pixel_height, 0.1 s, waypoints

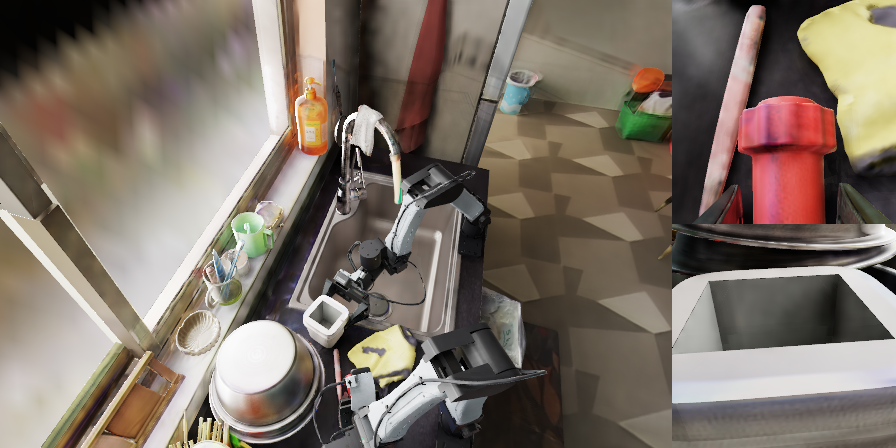R -3 923 525, -62 14 -77, -78 1 63, 89. L 48 961 334, -18 65 74, 97 0 23, 42. Camera 982, 0 74 68, 100 0 0

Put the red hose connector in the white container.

R334315059500500501460 L355395014500499501499
